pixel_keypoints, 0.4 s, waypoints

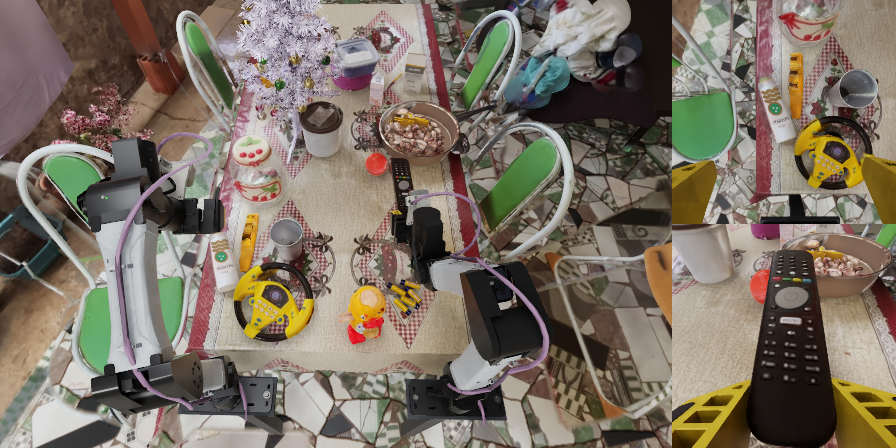R 184 -27 1005, -9 -53 84, 99 -10 4, 47. L -284 -10 760, 3 8 100, 100 -2 -3, 94. Camera 945, -1 -53 -85

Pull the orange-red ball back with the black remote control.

R620546530589515526597512528 L326482500
